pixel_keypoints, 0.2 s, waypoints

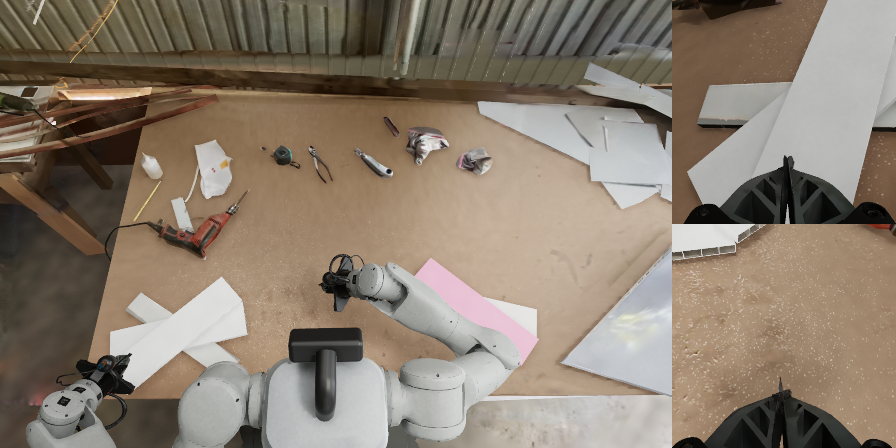R -41 176 1186, -58 14 80, 16 -95 28, 0. L -561 354 1099, 7 -21 97, 89 46 4, 0. Camera 1292, 1 -49 -87

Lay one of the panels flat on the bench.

R488583522465593519466583518 L259747509290711509283707509
